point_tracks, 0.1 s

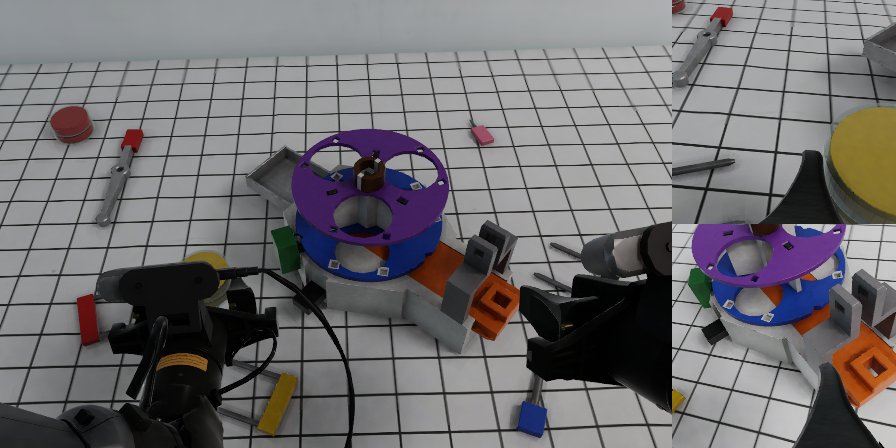R 164 54 450, -36 -24 90, 93 -13 33, 42. L -129 59 591, -7 -48 88, 99 -10 3, 56. Camera 581, -2 -63 -77
0: (698.8, 370.7, 0.342)
1: (519.9, 303.9, 0.440)
2: (587.5, 289.3, 0.461)
10: (187.3, 368.0, 0.486)
11: (243.3, 280.0, 0.592)
12: (166.1, 287.9, 0.589)

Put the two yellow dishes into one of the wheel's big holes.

0: (698.5, 370.8, 0.342)
1: (519.6, 304.0, 0.440)
2: (587.3, 289.4, 0.461)
10: (219.2, 378.6, 0.478)
11: (257.9, 290.5, 0.582)
12: (221.5, 291.7, 0.583)
